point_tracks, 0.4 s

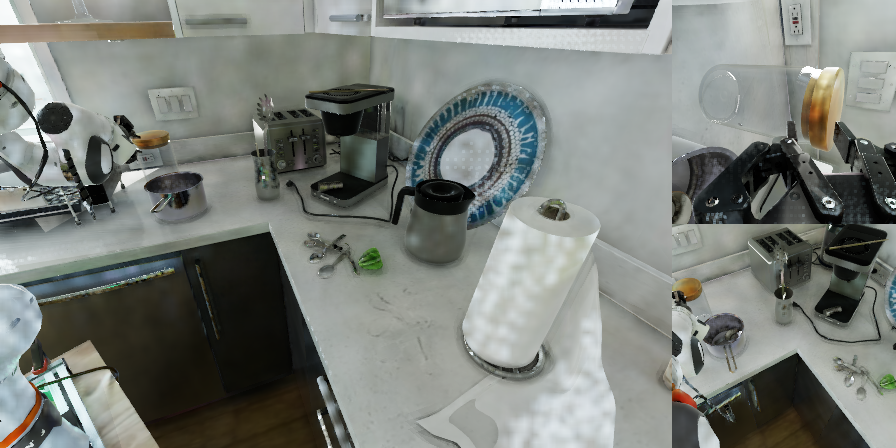R -619 -246 1018, -11 -9 99, -5 -99 -9, 41. Camera 527, -1 -85 -53
0: (114.7, 137.8, 0.899)
1: (137.5, 154.5, 1.021)
2: (135.4, 134.6, 1.015)

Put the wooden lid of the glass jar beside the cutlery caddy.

0: (115.2, 137.6, 0.897)
1: (138.7, 153.2, 1.019)
2: (136.1, 133.2, 1.012)
